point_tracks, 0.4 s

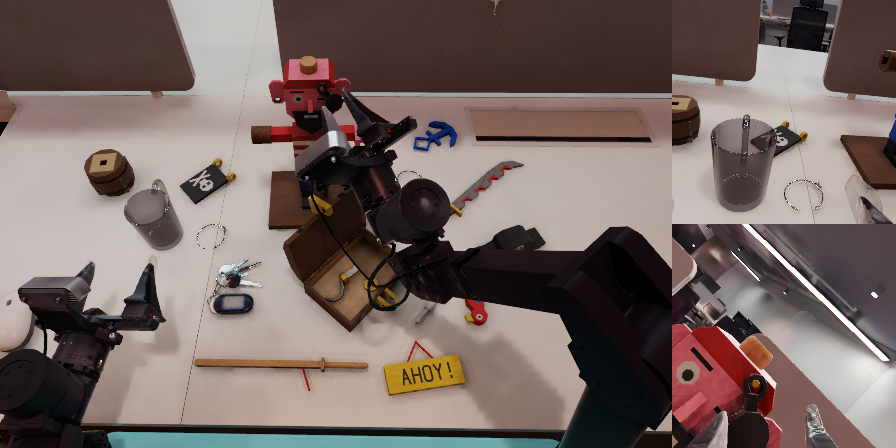R 3 -154 578, -41 -90 14, 68 -41 -61, 35. L -300 66 607, 9 -80 59, 98 -3 -18, 88. Camera 690, -1 -54 -84
0: (377.0, 188.2, 0.562)
1: (324.2, 118.9, 0.595)
2: (352.9, 95.0, 0.561)
10: (81.8, 357.2, 0.536)
11: (154.5, 271.8, 0.597)
12: (84.5, 272.2, 0.616)

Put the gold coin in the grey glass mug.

0: (383.8, 192.4, 0.546)
1: (329.4, 121.3, 0.580)
2: (359.7, 96.2, 0.545)
